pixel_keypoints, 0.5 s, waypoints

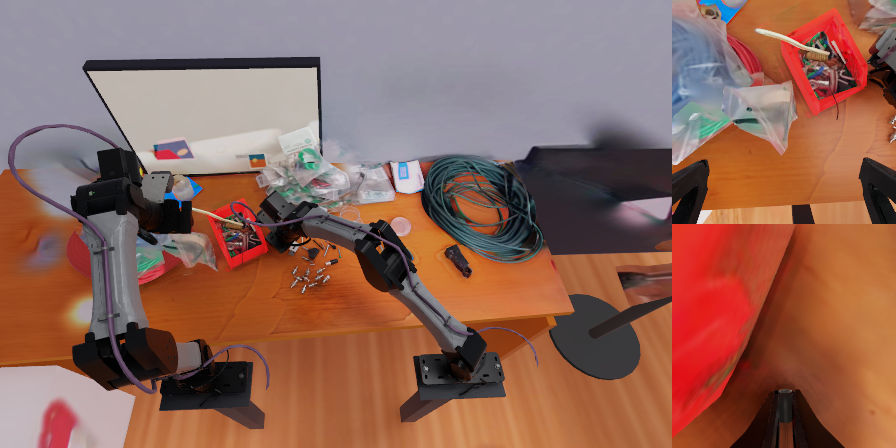R -175 50 1124, -37 27 89, 59 -67 45, 7. L -369 -4 816, -3 14 99, 100 -3 3, 90. Camera 977, 1 -56 -83

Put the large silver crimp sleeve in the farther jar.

R466479411455505423458497419 L307484500
